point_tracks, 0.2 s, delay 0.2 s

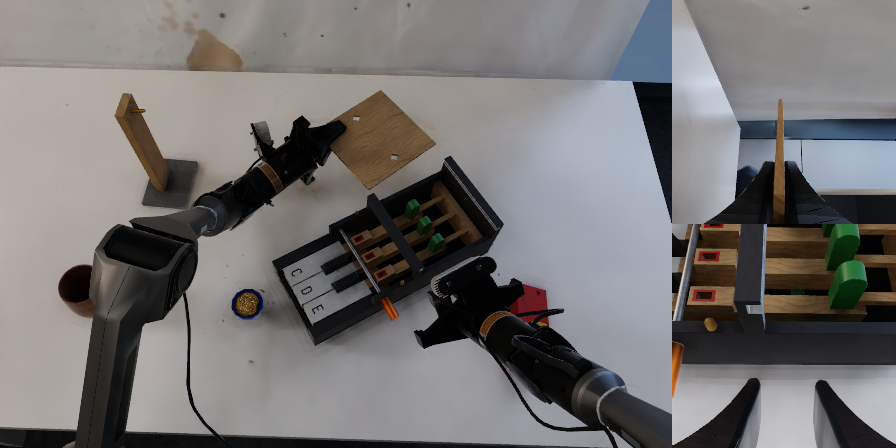R 162 104 819, -32 -23 92, 88 -42 20, 28. L 1 -158 929, 76 -58 28, -1 -45 -89, 4. Camera 875, 0 -46 -89
0: (491.3, 326.6, 0.709)
1: (431.2, 301.4, 0.815)
2: (458.4, 287.0, 0.824)
10: (280.2, 169.7, 0.895)
11: (336.4, 125.9, 0.918)
12: (336.6, 134.5, 0.939)

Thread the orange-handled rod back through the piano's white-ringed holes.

0: (510.9, 324.2, 0.722)
1: (444.8, 285.7, 0.816)
2: (472.1, 271.2, 0.825)
10: (280.1, 169.7, 0.894)
11: (336.4, 126.6, 0.920)
12: (336.5, 133.8, 0.938)
